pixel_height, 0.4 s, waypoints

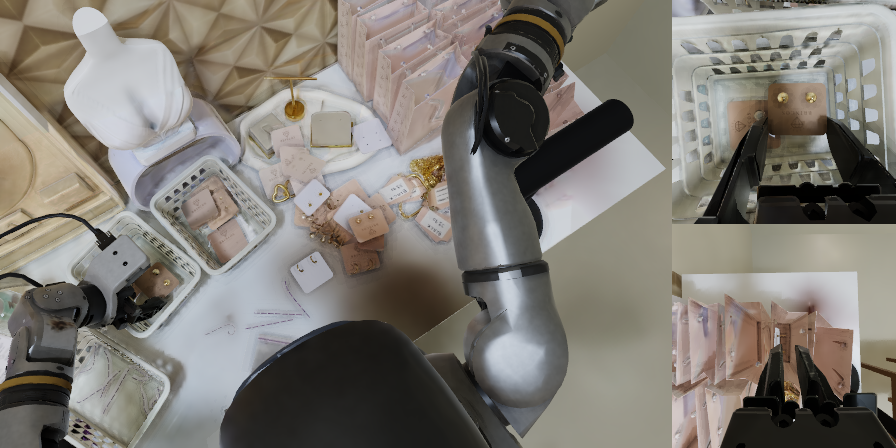R 260 549 428, 40 88 24, 53 -1 -85, 12. L -266 715 164, 33 87 36, 75 -1 -66, 49. Camera 743, 0 94 34, 100 0 0

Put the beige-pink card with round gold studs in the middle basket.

R541058194500500500499 L148290028500500500511
